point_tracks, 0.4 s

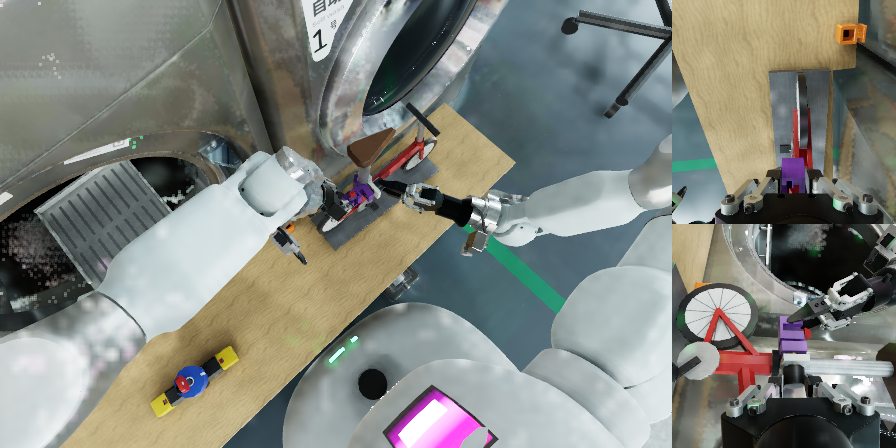R 100 -82 842, -95 -31 -4, 10 -19 -98, 25. L 23 -47 824, 38 1 93, -60 -76 25, 25. Camera 1180, 0 -31 -95
0: (435.9, 202.9, 0.846)
1: (380.7, 188.3, 0.864)
2: (385.3, 182.2, 0.820)
10: (323.5, 197.4, 0.713)
11: (340.4, 193.5, 0.830)
12: (353.6, 209.7, 0.818)

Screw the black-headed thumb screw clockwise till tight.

0: (440.1, 198.3, 0.814)
1: (383.2, 188.9, 0.851)
2: (383.5, 182.2, 0.826)
10: (323.5, 197.4, 0.713)
11: (342.7, 196.3, 0.828)
12: (351.3, 206.8, 0.820)
